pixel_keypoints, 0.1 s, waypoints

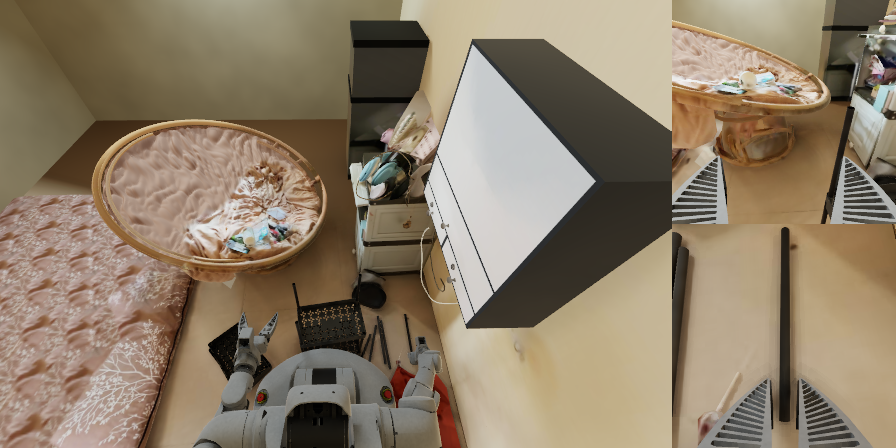R 409 697 1549, -1 35 94, 100 0 1, 27. L -296 358 1137, -2 -45 89, 100 -1 1, 119. Camera 1652, 1 -65 -76

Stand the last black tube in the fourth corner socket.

R582697501574695501578694501
